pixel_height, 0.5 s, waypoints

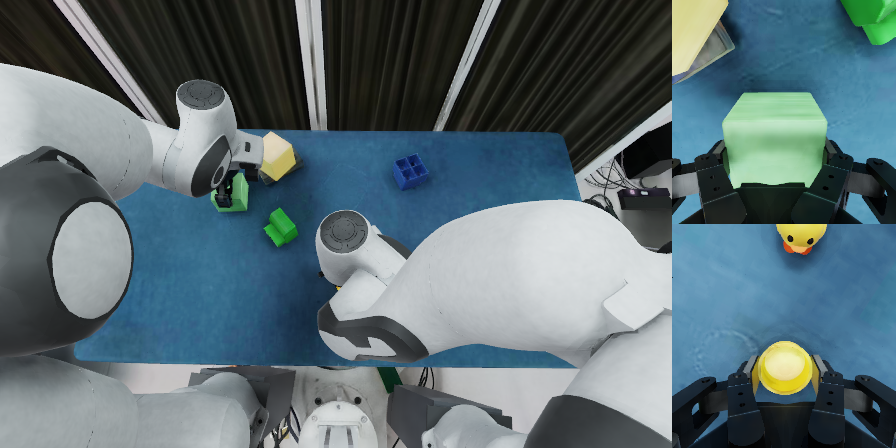R 12 803 169, 2 100 -1, 49 -2 -87, 43. L -261 761 384, -16 99 0, 3 1 -100, 65. Camera 826, -1 93 36, 100 1 0

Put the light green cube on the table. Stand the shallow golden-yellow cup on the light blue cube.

R370278084501500502460 L229204133499469500460
